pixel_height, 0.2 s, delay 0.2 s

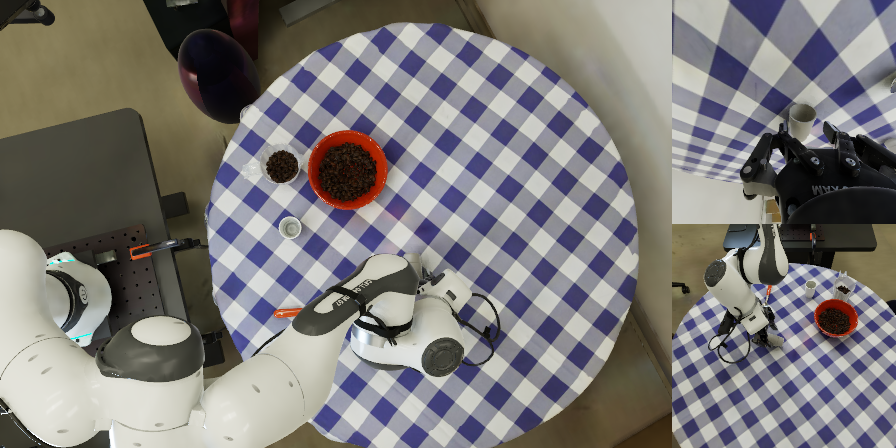R 151 1301 -24, -3 94 35, -100 -3 1, 64. Camera 1332, 0 100 6, 100 0 0

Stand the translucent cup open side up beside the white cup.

R411270027537498496499
